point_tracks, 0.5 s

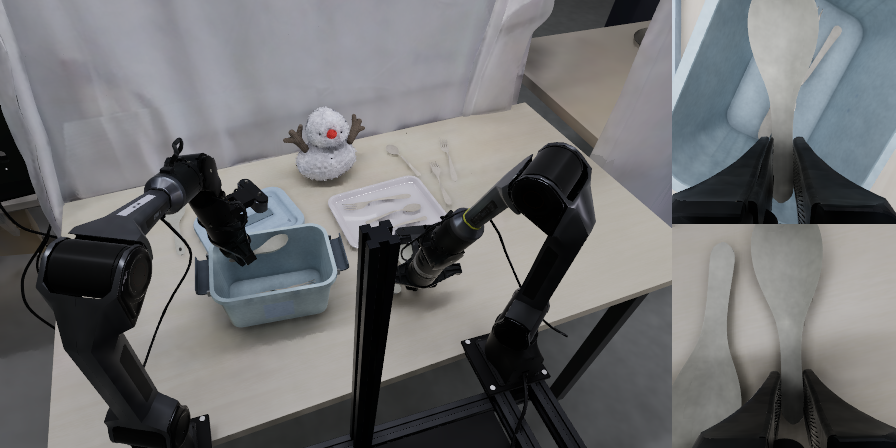R 169 126 1020, -5 39 92, 99 -10 9, 14. L -178 59 888, 19 63 75, 61 52 -59, 14. Camera 838, 0 -69 -72
0: (426.5, 265.4, 0.909)
1: (406.6, 283.2, 1.018)
2: (421.7, 281.5, 1.021)
10: (216.9, 214.3, 0.797)
11: (245.8, 260.4, 0.878)
12: (237.0, 250.4, 0.898)

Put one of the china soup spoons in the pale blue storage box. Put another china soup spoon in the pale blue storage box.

0: (427.6, 265.7, 0.909)
1: (410.9, 283.4, 1.019)
2: (419.9, 282.4, 1.020)
10: (253.4, 234.1, 0.872)
11: (259.5, 279.8, 0.948)
12: (256.5, 272.8, 0.961)
